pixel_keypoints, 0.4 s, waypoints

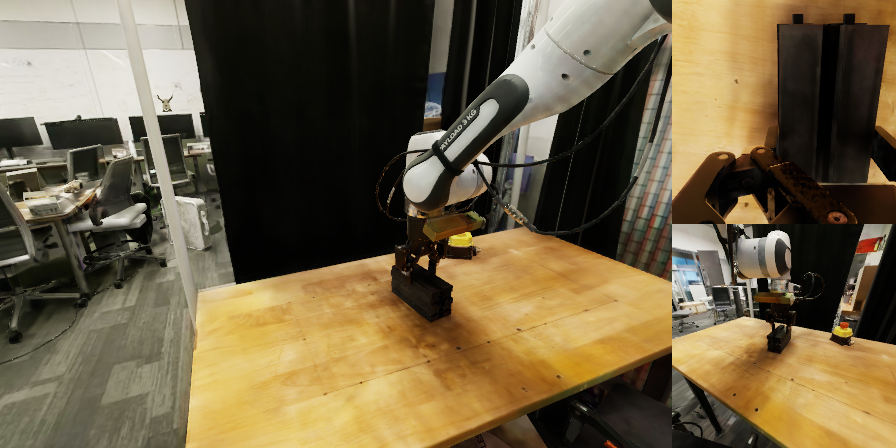R 207 130 807, 4 93 36, -89 20 -40, 64. Camera 488, -4 -93 -35

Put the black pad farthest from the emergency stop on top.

R587497487601557493568574481
